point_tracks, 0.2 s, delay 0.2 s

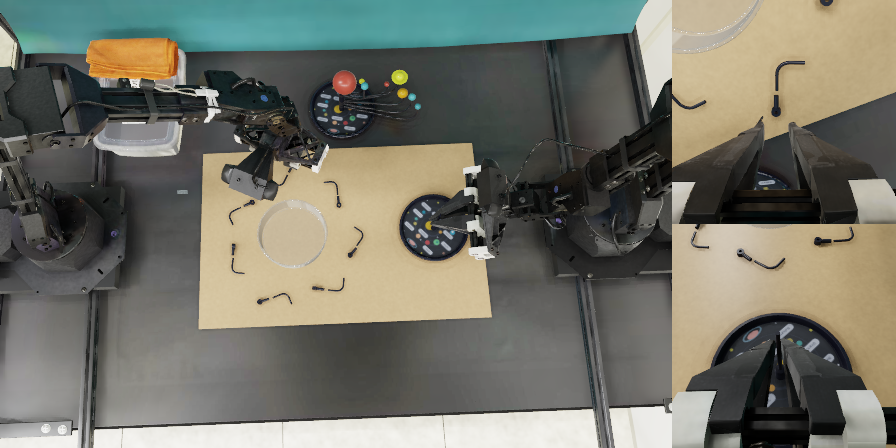R 175 -7 1058, -86 16 49, 0 -95 30, 1. L -90 -113 1086, 1 29 96, -92 -37 13, 16. Camera 1066, -1 -29 -96
0: (505.6, 208.3, 0.999)
1: (437.2, 225.7, 1.055)
2: (436.6, 214.3, 1.061)
10: (278.3, 130.7, 0.971)
11: (276.1, 156.6, 1.088)
12: (294.7, 164.0, 1.083)

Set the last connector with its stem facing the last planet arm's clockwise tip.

0: (505.6, 208.3, 0.999)
1: (437.8, 236.3, 1.049)
2: (436.1, 203.9, 1.067)
10: (276.2, 132.1, 0.964)
11: (275.0, 157.9, 1.082)
12: (294.5, 164.6, 1.077)
